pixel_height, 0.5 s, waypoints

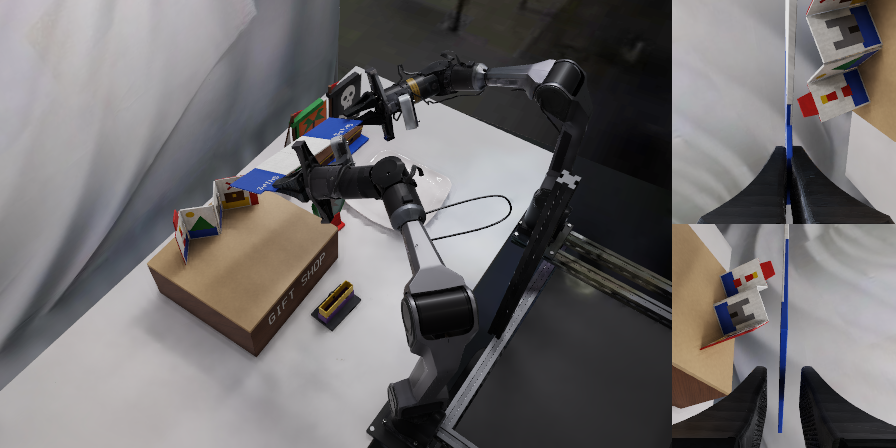R 34 833 931, -90 15 -42, -30 -90 31, 17. L -101 797 708, -87 40 29, 30 90 -33, 2. Camera 1158, 0 79 61, 100 0 0

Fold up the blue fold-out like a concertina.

R348120323499500500501 L282185361500500500498
